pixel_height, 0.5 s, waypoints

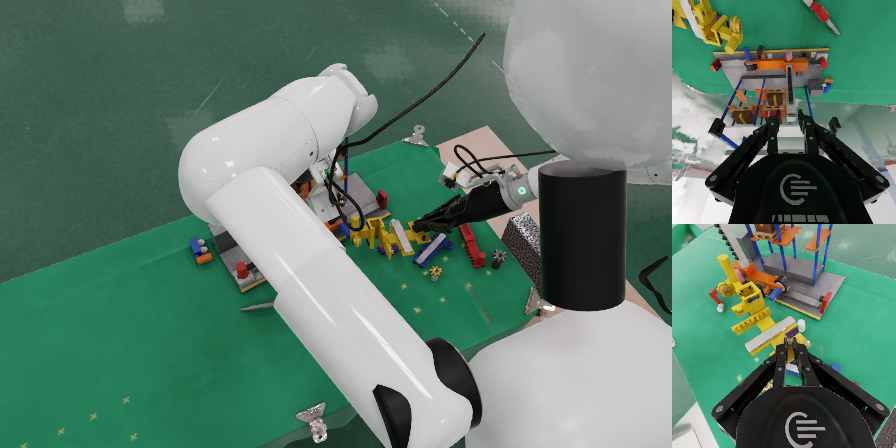R 184 1100 764, -70 70 15, 38 19 90, 10. L -95 901 721, -23 90 38, -86 0 -52, 32. Camera 1196, 0 82 57, 100 0 0

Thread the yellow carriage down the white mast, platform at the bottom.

R397234091499490500490 L301219234487513495501
